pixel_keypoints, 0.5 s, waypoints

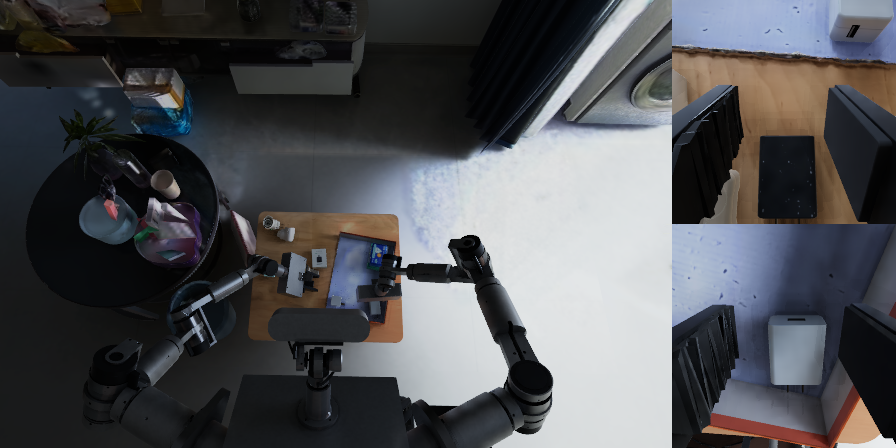R 138 271 1464, -3 33 94, 100 -5 5, 52. L -83 220 1499, 58 33 74, -9 93 -34, 42. Camera 1529, 1 -35 -94

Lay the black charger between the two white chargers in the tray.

R542603500529612500545610500 L457579516477600516478581514
